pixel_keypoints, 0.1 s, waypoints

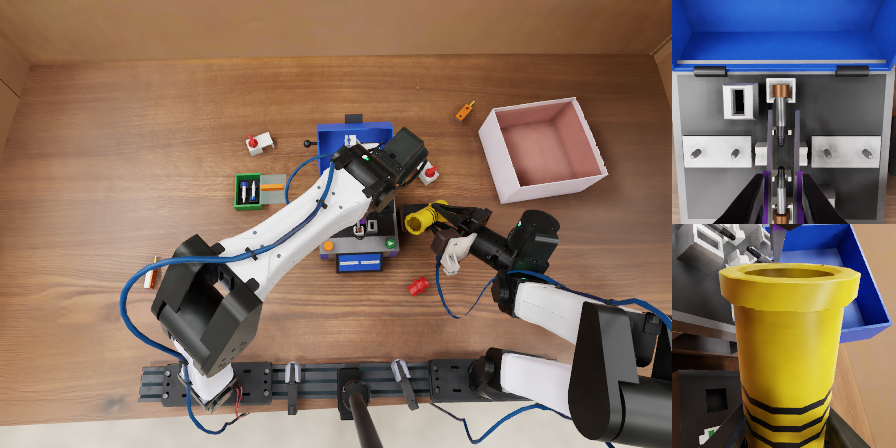R 192 -18 735, -71 -52 48, 19 -80 -57, 34. L 46 -44 720, -2 1 100, 100 -4 2, 19. Camera 787, 0 -31 -95

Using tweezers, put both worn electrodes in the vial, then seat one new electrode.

R653537499595499495602473504 L530460512532467510515468510
